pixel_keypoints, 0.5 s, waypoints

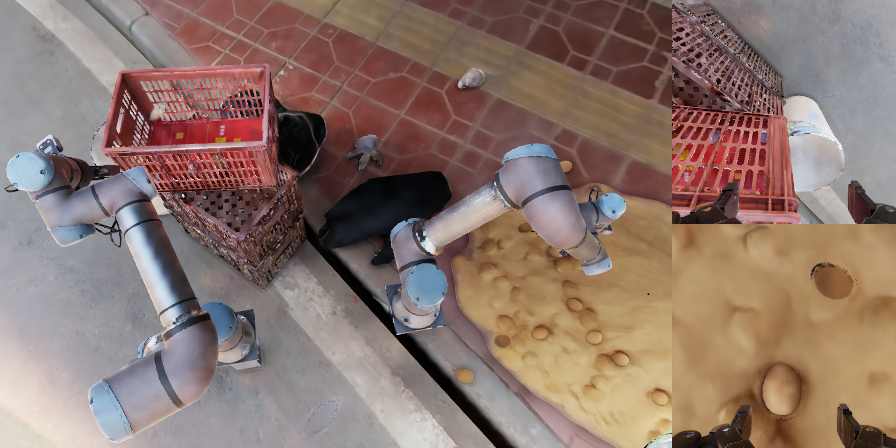R 825 74 1635, 0 43 90, 42 -82 39, 71. L -620 -127 1179, -10 -9 99, -99 14 -8, 88. Camera 1650, 0 -43 -90

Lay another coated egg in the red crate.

R732525537714562533719526535
